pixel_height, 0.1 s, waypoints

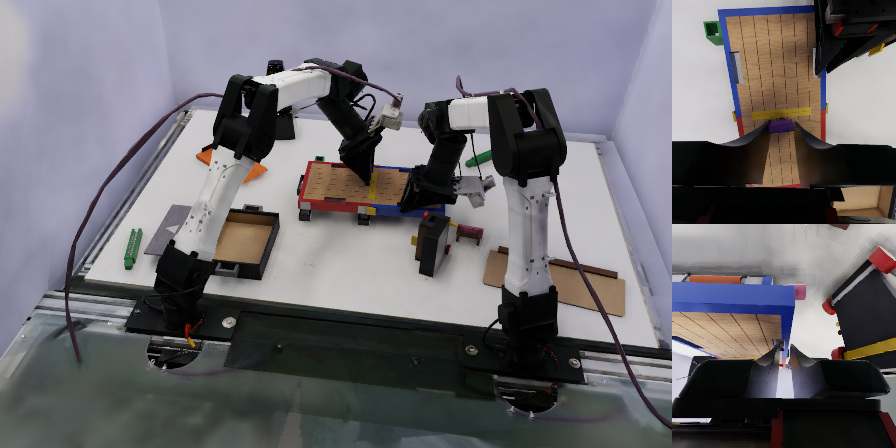R 157 801 1039, -21 98 4, -9 2 -100, 16. L 76 769 1127, 63 76 -18, -19 -7 -98, 34. Camera 863, 0 63 77, 100 0 0

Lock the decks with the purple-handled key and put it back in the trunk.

R413206066498502496499 L369162117503499501484
